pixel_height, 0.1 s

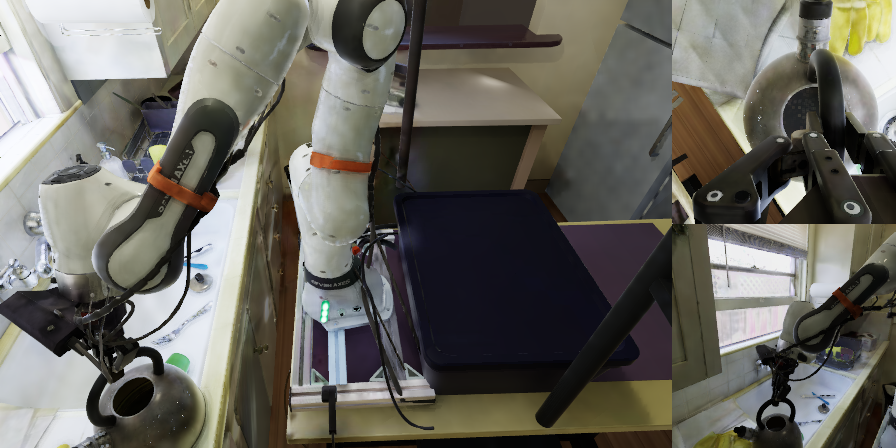R -373 621 333, -10 96 -28, -86 6 50, 19. Camera 852, 0 67 75, 100 0 0

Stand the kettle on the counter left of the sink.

R112368233500500501524
